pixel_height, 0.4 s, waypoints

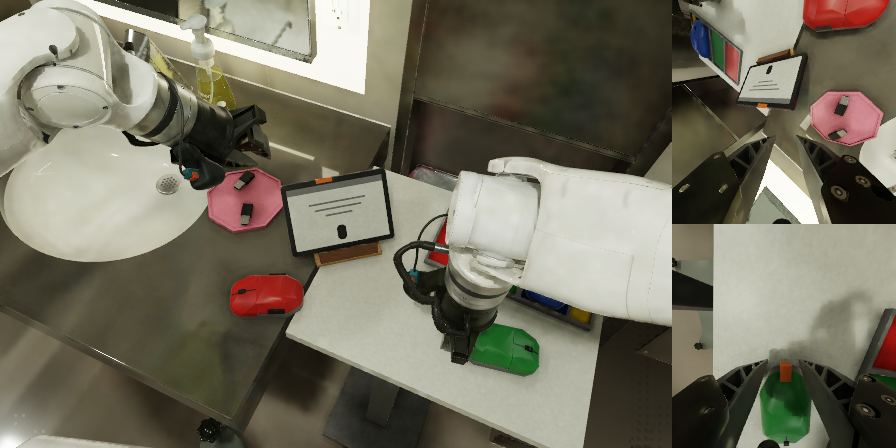R 165 672 274, 2 100 0, 25 -1 97, 32. L -115 540 490, 48 81 33, -85 52 -4, 28. Camera 705, 0 83 57, 100 0 0

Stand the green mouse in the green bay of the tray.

R462320070500500498512 L229135161507515522499
